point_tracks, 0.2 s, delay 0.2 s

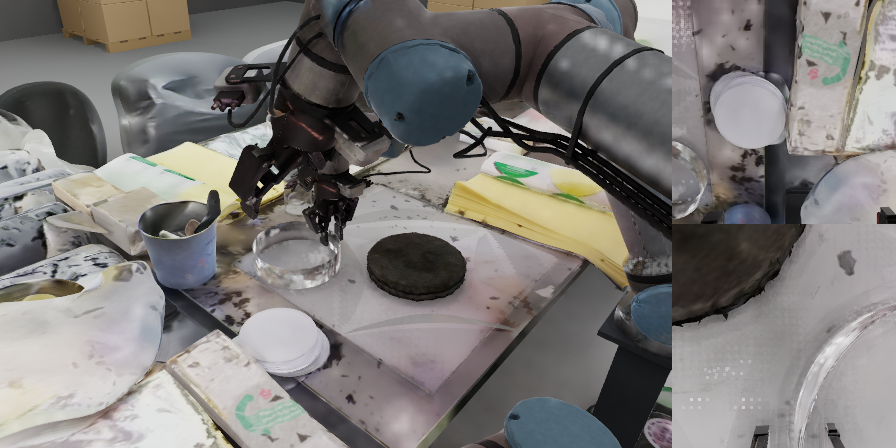R -11 30 1183, -1 86 51, -79 31 -52, 36. L -73 -31 640, -34 62 71, -65 39 -65, 88. Camera 669, 1 -86 -52
0: (331.2, 189.8, 1.121)
1: (340.8, 233.3, 1.198)
2: (321.1, 241.3, 1.169)
10: (305.0, 124.4, 0.555)
11: (241.9, 215.3, 0.605)
12: (306.2, 183.9, 0.675)

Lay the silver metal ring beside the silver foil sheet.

0: (331.3, 191.7, 1.124)
1: (334.6, 237.5, 1.191)
2: (327.5, 240.4, 1.180)
